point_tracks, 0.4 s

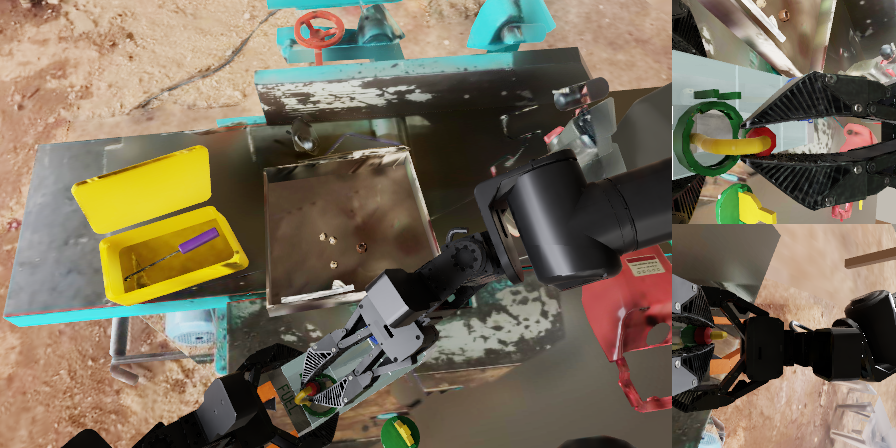R -27 200 613, -71 64 30, -52 -76 40, 16. L -12 221 706, 75 -15 65, 51 76 -41, 86. Camera 757, 0 -48 -88
0: (386.2, 332.1, 0.577)
1: (320.9, 401.9, 0.606)
2: (306.2, 375.8, 0.621)
10: (254.3, 415.7, 0.628)
11: (346.8, 416.4, 0.684)
12: (308.9, 349.2, 0.728)

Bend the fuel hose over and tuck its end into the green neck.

0: (393.9, 338.0, 0.613)
1: (322.2, 399.9, 0.629)
2: (314.4, 385.6, 0.638)
10: (254.3, 415.7, 0.628)
11: (339.2, 402.9, 0.693)
12: (315.8, 361.5, 0.719)
